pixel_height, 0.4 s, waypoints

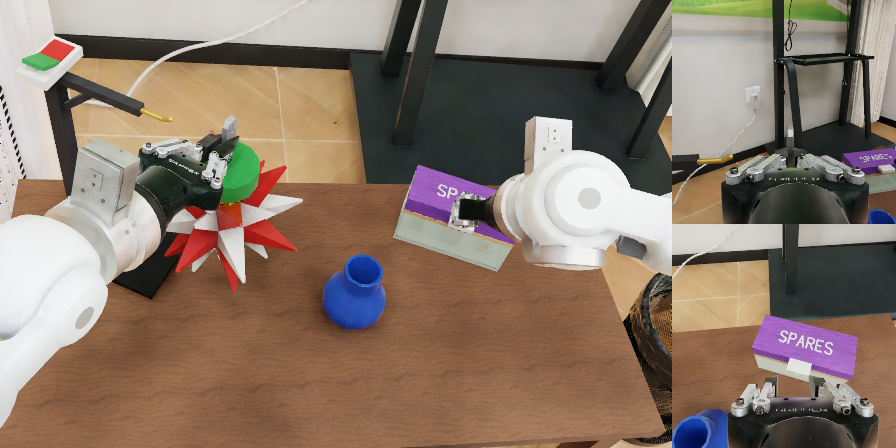R 293 705 576, 0 82 57, 100 -1 0, 36. L -21 574 544, 43 29 86, 90 0 -44, 7. Camera 1130, 13 79 60, 99 -16 0

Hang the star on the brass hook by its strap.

R470216425500500500499 L199137542501492500493
